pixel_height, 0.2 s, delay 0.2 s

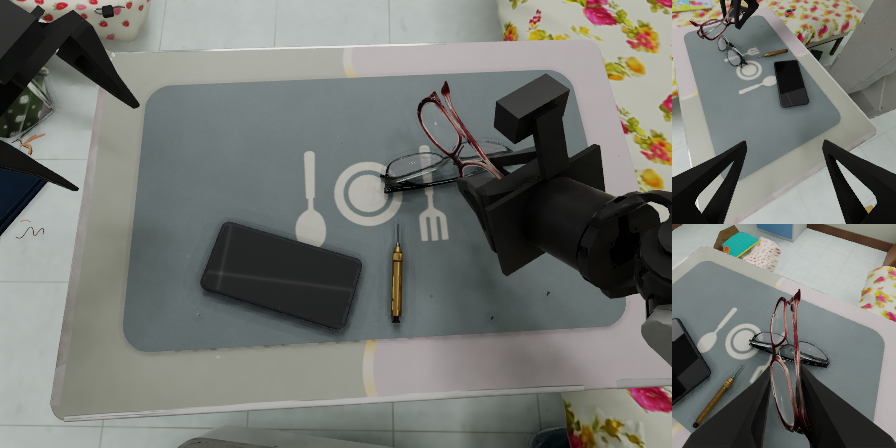R 129 422 170, -37 70 61, 86 0 51, 33. L -215 376 191, 62 70 -35, -45 -5 -89, 89. Camera 494, -2 96 29, 100 2 0

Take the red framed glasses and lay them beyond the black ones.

R532176071500516499494 L065137115499500502501
